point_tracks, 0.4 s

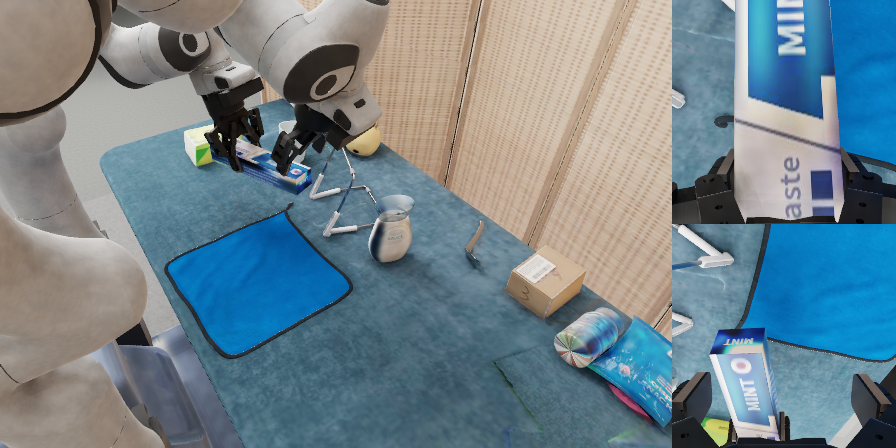R -63 -116 819, -30 51 81, -64 52 -57, 85. L -189 -139 991, 28 84 47, -58 54 -61, 53. Camera 698, 0 -76 -65
0: (318.7, 110.4, 0.722)
1: (320.1, 146.1, 0.849)
2: (279.5, 172.1, 0.789)
10: (225.6, 105.0, 0.935)
11: (235.3, 166.6, 0.969)
12: (259.0, 151.4, 1.013)

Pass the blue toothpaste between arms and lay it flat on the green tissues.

0: (313.9, 112.9, 0.720)
1: (315.5, 149.6, 0.846)
2: (273.5, 174.3, 0.785)
10: (208.7, 94.0, 0.970)
11: (227.4, 148.7, 1.022)
12: (235.8, 141.7, 1.044)
